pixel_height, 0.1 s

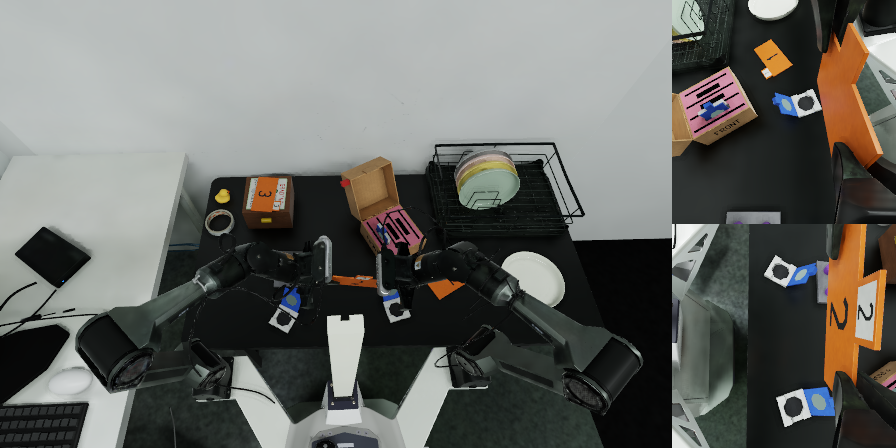R 95 795 323, -54 83 15, 2 -16 99, 3. L -15 792 326, 68 73 10, -3 16 -99, 3. Camera 1078, -1 86 51, 100 1 0

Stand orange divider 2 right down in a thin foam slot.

R382282284500498499497 L333280286500500500497
